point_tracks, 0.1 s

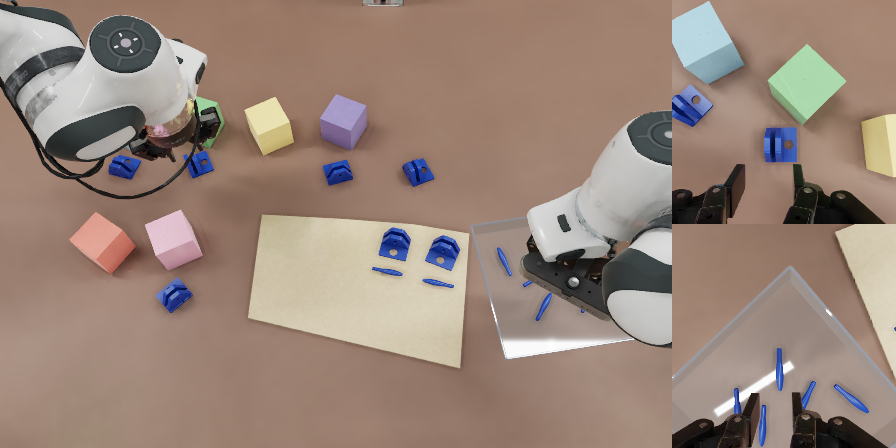R 321 83 847, 5 47 88, -83 -47 30, 28. L -244 -121 964, -7 20 98, 92 -37 14, 41. Camera 876, -5 -46 -88
0: (588.0, 245.1, 0.741)
1: (576.9, 290.5, 0.840)
2: (545.4, 273.8, 0.854)
10: (170.6, 122.6, 0.847)
11: (203.5, 142.8, 0.968)
12: (167.9, 156.0, 0.960)

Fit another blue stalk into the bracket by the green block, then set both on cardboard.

0: (583.1, 250.5, 0.750)
1: (572.7, 294.7, 0.849)
2: (541.3, 277.9, 0.863)
10: (172.7, 124.4, 0.857)
11: (204.7, 144.2, 0.978)
12: (169.9, 157.0, 0.970)
